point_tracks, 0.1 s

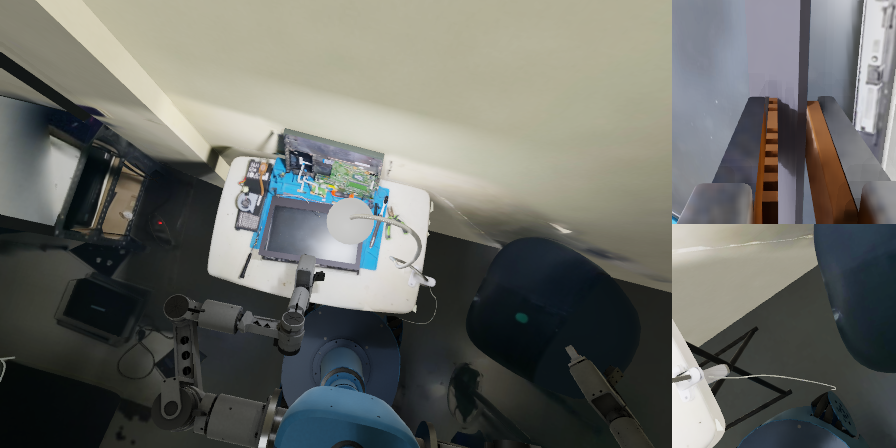R 557 314 883, 11 -38 92, 66 71 22, 68. L -85 126 1245, 8 -41 91, -12 90 42, 7. Camera 1329, 0 -16 -99
0: (608.5, 404.3, 0.773)
1: (569.8, 349.3, 0.873)
2: (590.1, 373.8, 0.892)
10: (303.8, 283.9, 1.136)
11: (309.3, 266.8, 1.251)
12: (310.1, 259.7, 1.240)

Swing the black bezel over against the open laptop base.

0: (608.5, 404.3, 0.772)
1: (569.8, 349.3, 0.873)
2: (590.1, 373.8, 0.892)
10: (304.2, 273.0, 1.096)
11: (309.5, 258.6, 1.212)
12: (310.2, 252.8, 1.205)
